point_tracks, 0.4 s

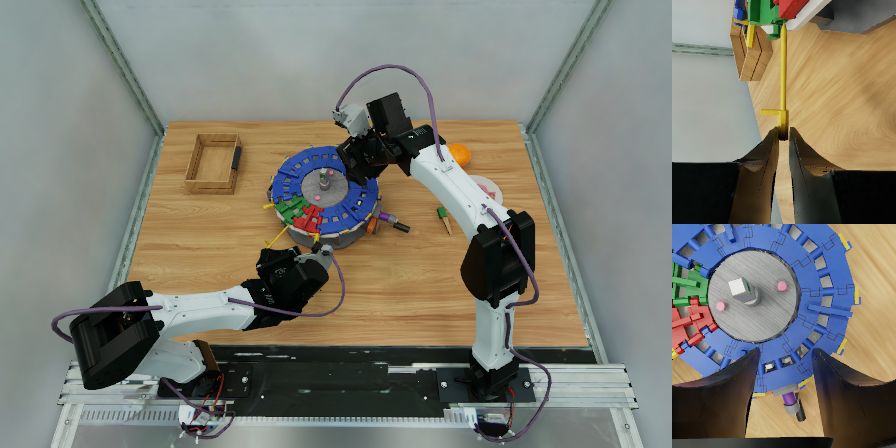R 48 -126 939, -52 -2 85, 64 -67 37, 49. L -158 67 927, -17 -59 79, 39 70 60, 9. Camera 941, -2 -50 -86
0: (389.1, 164.9, 0.837)
1: (347.1, 179.4, 0.926)
2: (365.5, 161.0, 0.952)
10: (269.5, 290.5, 0.833)
11: (270.8, 257.1, 0.936)
12: (264.5, 248.8, 0.918)

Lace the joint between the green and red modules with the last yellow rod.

0: (389.1, 165.0, 0.837)
1: (347.0, 179.5, 0.926)
2: (365.6, 161.0, 0.952)
10: (263.6, 296.5, 0.825)
11: (265.2, 260.3, 0.925)
12: (260.6, 254.8, 0.913)
